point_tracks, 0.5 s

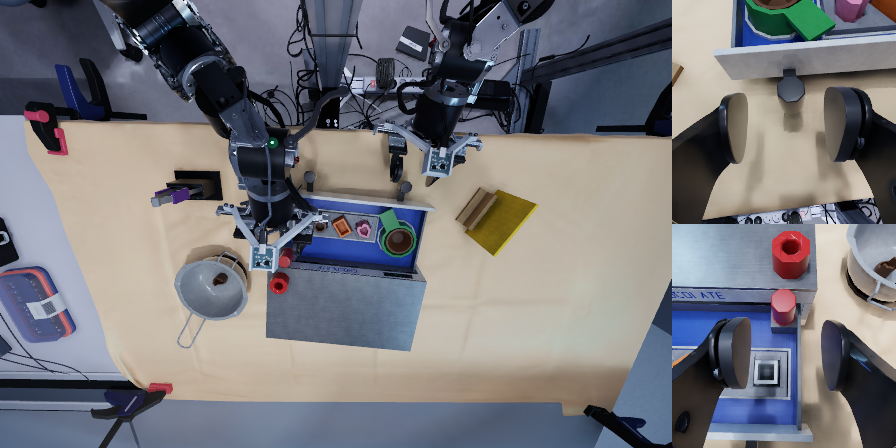R -94 38 459, -9 62 78, -99 -10 -4, 47. L 133 -80 479, -11 66 74, -99 -14 -2, 51. Camera 553, -2 32 -95
0: (273.4, 197.1, 0.366)
1: (300.0, 248.8, 0.461)
2: (259.7, 245.1, 0.458)
10: (438.9, 112.2, 0.390)
11: (392.1, 175.5, 0.478)
12: (432.4, 181.4, 0.479)

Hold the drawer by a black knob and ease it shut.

0: (273.9, 197.3, 0.364)
1: (299.2, 249.6, 0.458)
2: (259.5, 244.6, 0.456)
10: (439.2, 110.6, 0.389)
11: (392.8, 174.0, 0.478)
12: (432.9, 179.2, 0.480)
